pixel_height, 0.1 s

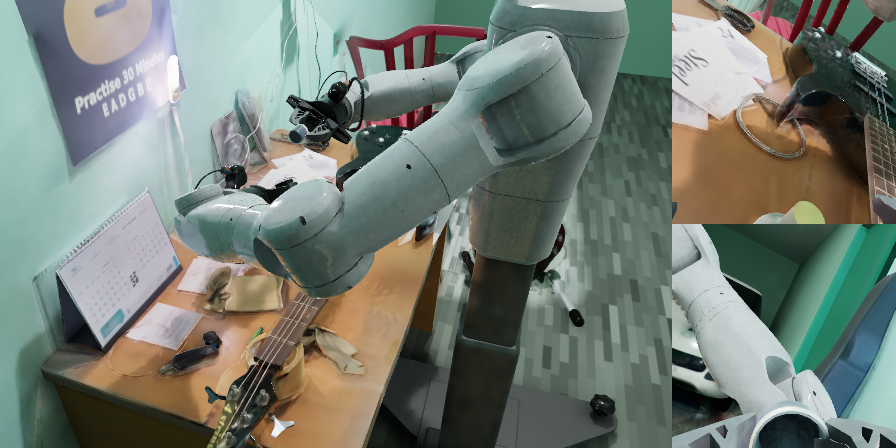R -63 482 987, -33 -20 -92, -82 -43 39, 28. L -114 621 975, 35 37 86, 86 -50 -13, 78. Camera 775, 0 57 82, 100 0 0

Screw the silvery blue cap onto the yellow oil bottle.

R302132293500500500472 L287188187502504475501
